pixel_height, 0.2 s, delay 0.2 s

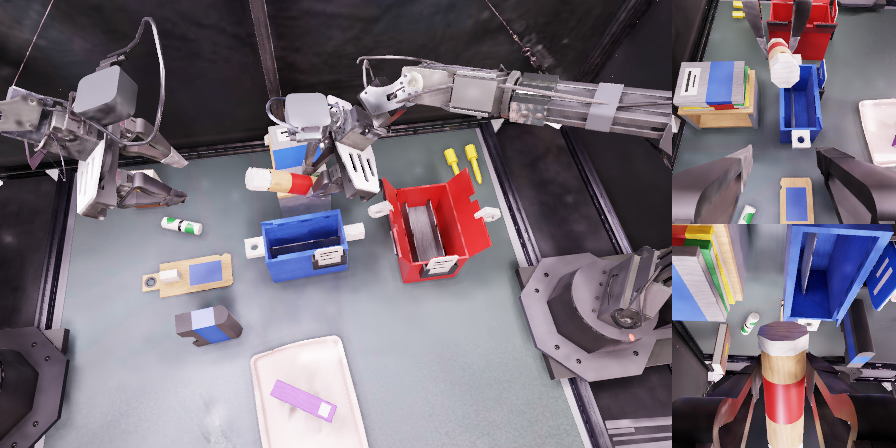R -42 541 328, -64 75 -14, 24 2 -97, 29. L -204 468 294, 67 74 10, 17 -2 -98, 44. Camera 732, 0 90 44, 100 0 0

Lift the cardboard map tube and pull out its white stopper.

R297190199497508507489 L195171280503503493499
